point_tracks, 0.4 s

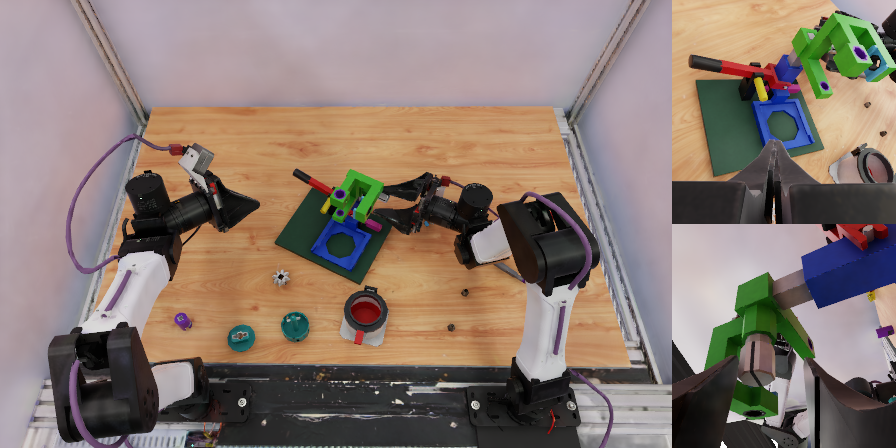R 97 -49 969, -90 -35 26, -15 81 56, 50. L -157 -42 893, 78 -43 44, 60 36 -71, 0. Camera 954, -2 -52 -86
0: (439.6, 220.4, 0.938)
1: (387.0, 185.4, 0.950)
2: (379.8, 214.3, 0.989)
10: (194.1, 229.7, 0.840)
11: (255.1, 203.5, 0.886)
12: (250.0, 200.0, 0.900)

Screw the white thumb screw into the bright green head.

0: (438.3, 218.4, 0.939)
1: (388.1, 180.1, 0.949)
2: (380.3, 207.7, 0.995)
10: (194.0, 229.7, 0.840)
11: (255.1, 203.6, 0.886)
12: (250.0, 200.1, 0.900)
